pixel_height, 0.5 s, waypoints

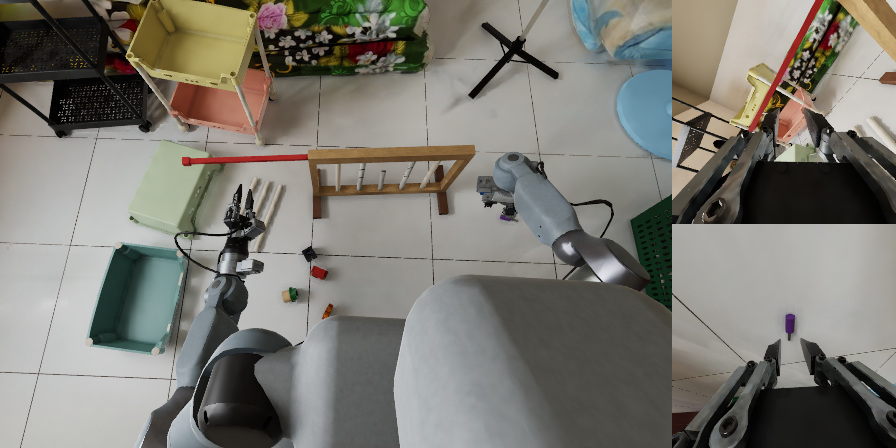R 582 1143 365, 41 91 -10, 23 0 97, 29. L -251 946 369, 5 6 100, 52 85 -8, 34. Camera 1201, 0 96 28, 100 0 0

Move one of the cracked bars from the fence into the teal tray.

R511213058500500500501 L301191223489502447499
